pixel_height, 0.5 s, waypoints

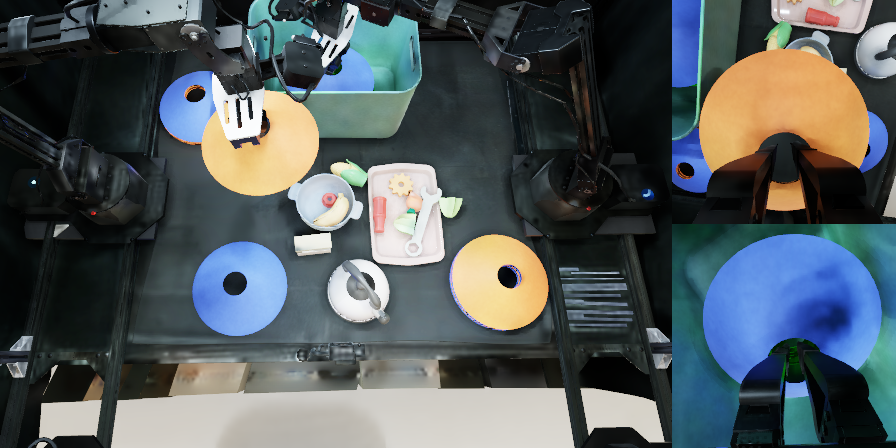R -6 702 563, -11 99 5, 43 0 90, 6. L -116 539 328, 12 99 2, 16 0 -99, 11. Camera 814, 1 95 31, 100 -1 0

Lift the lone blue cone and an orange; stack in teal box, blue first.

R331070111500500500494 L257126274500501500534
